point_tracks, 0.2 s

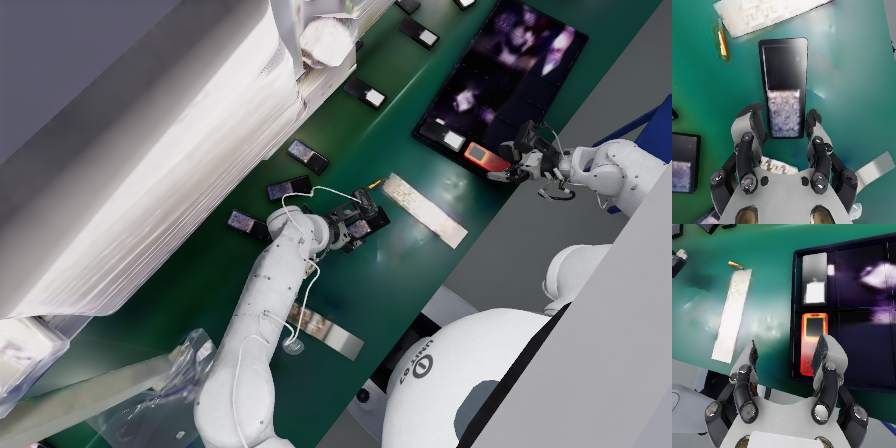R 410 -157 906, -73 -15 67, 49 -80 35, 78. L 48 18 894, 55 -2 84, 45 85 -28, 54. Camera 952, 0 -20 -98
0: (547.6, 165.2, 0.825)
1: (488.5, 177.5, 0.888)
2: (501.2, 149.5, 0.923)
10: (328.0, 233.2, 0.793)
11: (361.7, 243.8, 0.883)
12: (348.1, 218.9, 0.904)

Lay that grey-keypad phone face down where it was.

0: (543.5, 167.1, 0.816)
1: (484.1, 181.4, 0.874)
2: (495.4, 153.2, 0.915)
10: (327.5, 236.4, 0.785)
11: (363.0, 241.2, 0.872)
12: (351.6, 223.0, 0.890)
